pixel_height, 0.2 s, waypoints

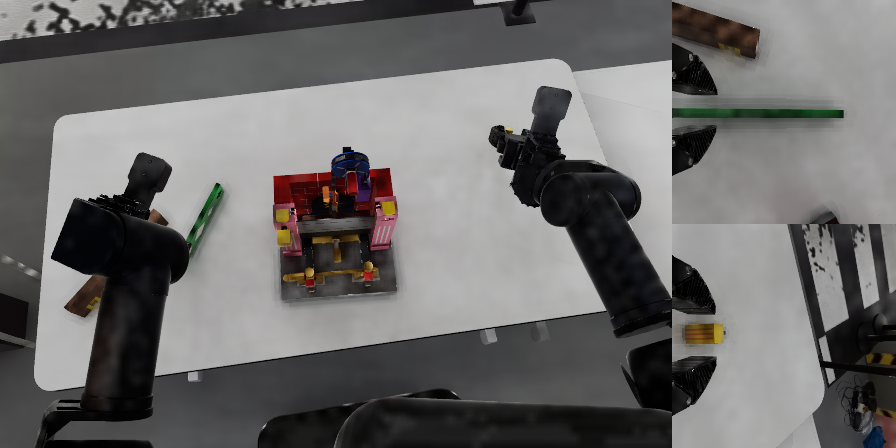R 364 852 525, 15 68 72, 98 0 -20, 38. L -302 844 284, 8 97 24, 93 1 -36, 27. Camera 925, 0 93 36, 100 0 0

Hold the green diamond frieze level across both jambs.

R512135073500500500501 L175244079500500500501
